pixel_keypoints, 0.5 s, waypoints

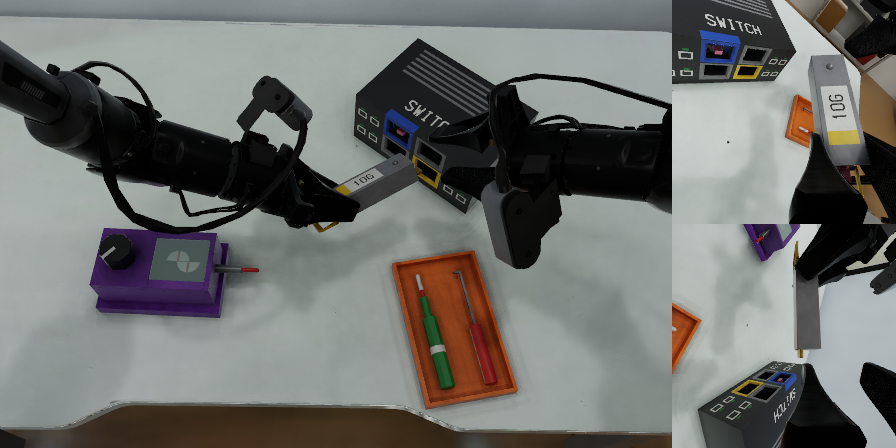R 113 -68 626, -75 -13 64, -32 -78 -54, 43. L 3 -24 651, 84 23 49, 37 44 -82, 30. Camera 707, 1 -48 -88

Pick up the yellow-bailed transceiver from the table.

R714422514604450505589380508 L395408489506460505499448468
